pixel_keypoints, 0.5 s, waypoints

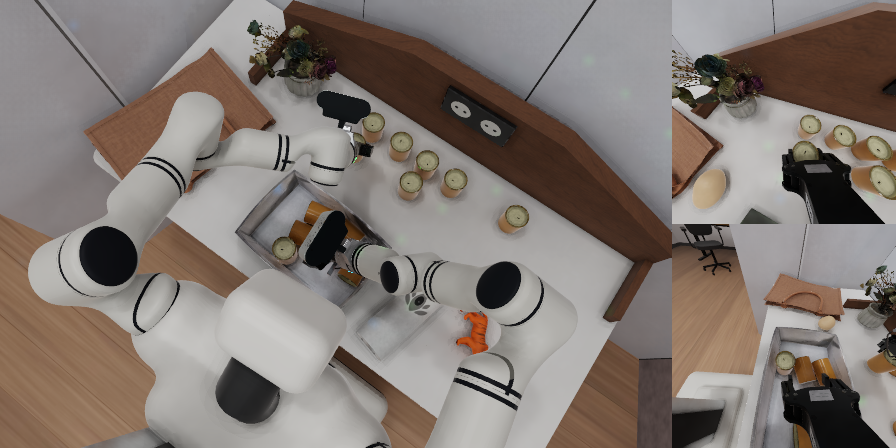R -42 40 1034, -45 -11 89, 52 -84 15, 59. L 41 -178 1132, 15 -23 96, 96 27 -9, 51. Camera 1118, -1 -27 -96

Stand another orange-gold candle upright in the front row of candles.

R491516498460561489465500499 L511388500530387501506376499
